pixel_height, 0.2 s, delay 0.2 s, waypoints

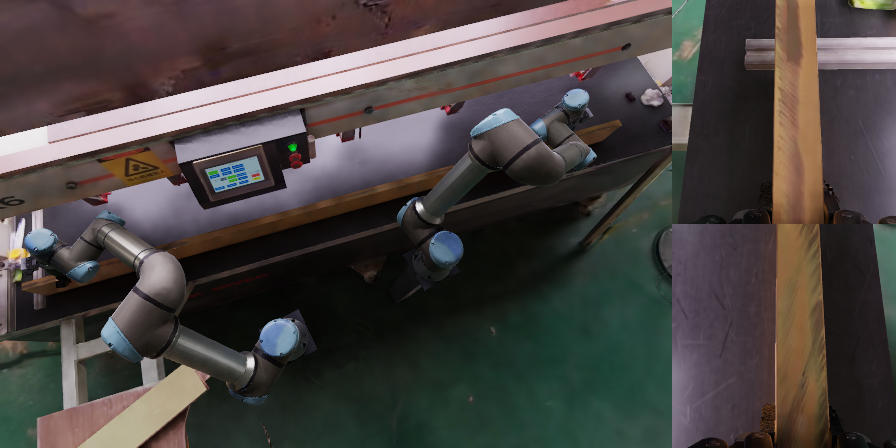R 901 1298 808, 36 93 7, 28 -4 -96, 29. L -964 1299 253, -37 92 -15, -28 5 96, 29. Camera 1387, 0 94 33, 100 0 0

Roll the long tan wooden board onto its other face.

R561145096501500499471 L065282096501500501472
